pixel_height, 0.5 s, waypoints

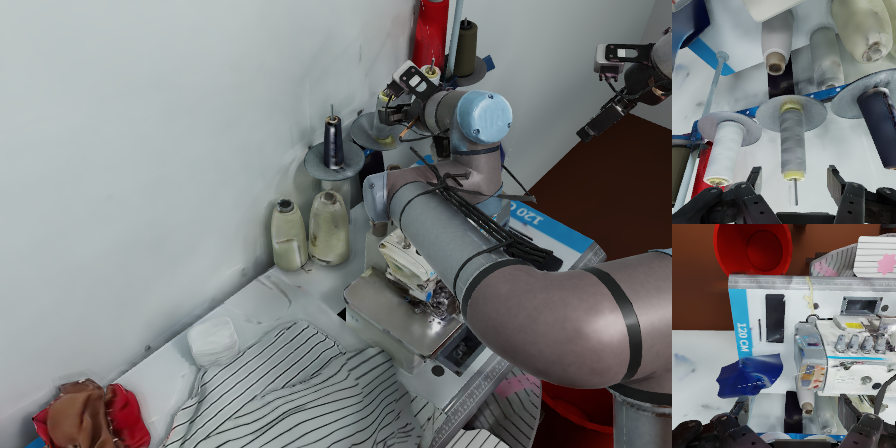R 446 616 877, -33 88 33, -68 3 -73, 88. L 127 661 1001, -31 48 82, -93 1 -36, 67. Camera 1038, 0 70 72, 100 0 0

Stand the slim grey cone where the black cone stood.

L387106345500500500499
